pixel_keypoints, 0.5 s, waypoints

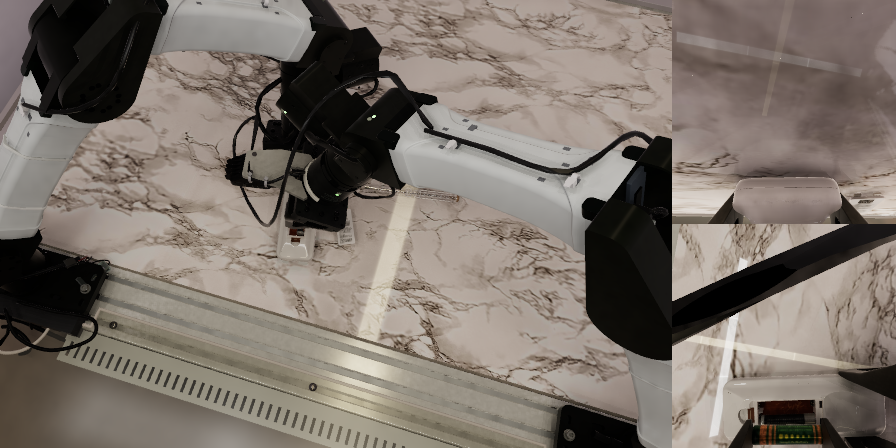R -54 -20 705, -47 32 82, 10 -91 41, 41. L -48 -55 770, -4 77 64, 100 6 0, 51. Camera 701, 2 -40 -92

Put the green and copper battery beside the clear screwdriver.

R550441502500523502504466500 L468336505483447506449444506
